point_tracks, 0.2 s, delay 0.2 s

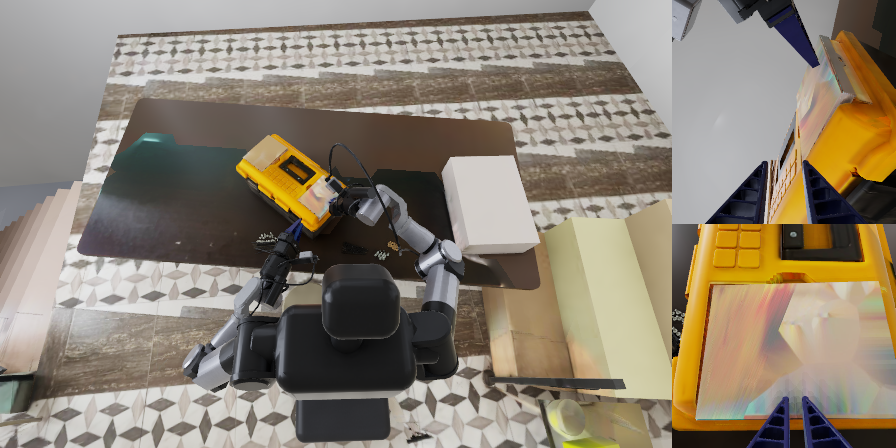R -19 -87 1233, -55 -13 83, 64 -70 31, 11. L -128 -1 1163, 43 -80 43, 20 55 81, 26. Camera 1336, 1 -40 -92
0: (349.3, 203.8, 1.133)
1: (328.4, 204.0, 1.228)
2: (333.6, 198.5, 1.237)
10: (284.1, 251.2, 1.111)
11: (302.4, 227.0, 1.181)
12: (298.8, 220.1, 1.144)

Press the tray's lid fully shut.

0: (360.4, 205.0, 1.082)
1: (335.2, 207.9, 1.172)
2: (345.6, 196.8, 1.190)
10: (284.2, 251.2, 1.111)
11: (302.5, 227.1, 1.181)
12: (298.8, 220.1, 1.144)
